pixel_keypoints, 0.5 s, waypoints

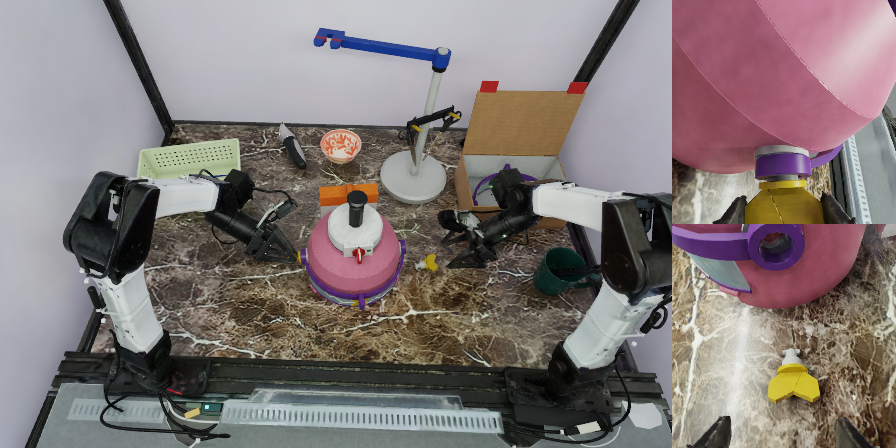R 259 66 922, -72 48 50, 1 -72 70, 62. L -99 69 883, 84 52 15, 6 20 -98, 42. Camera 863, 0 -56 -83

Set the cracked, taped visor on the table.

R650501450614572463602531455 L410491514454543515457534503
